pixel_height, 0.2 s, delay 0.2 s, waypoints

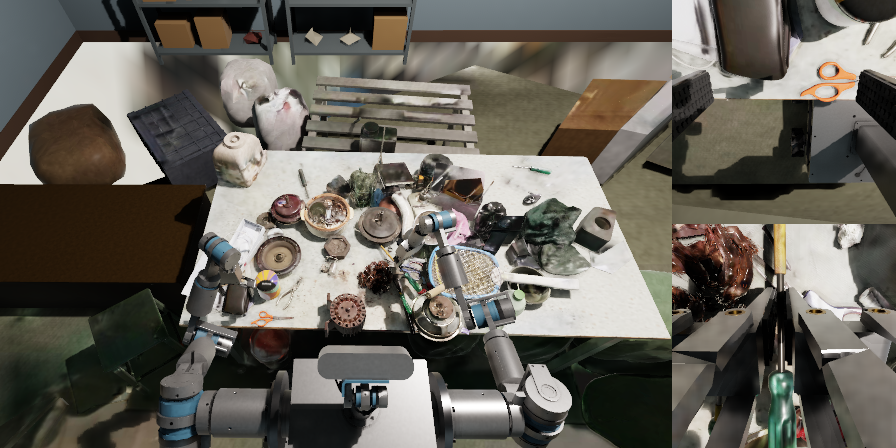R 241 1324 704, -10 99 13, 86 2 51, 5. L -350 1224 532, 0 100 1, 100 0 -2, 93. Camera 1372, 0 83 56, 100 1 0

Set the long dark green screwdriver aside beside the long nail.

R395259049506474494495 L238294148
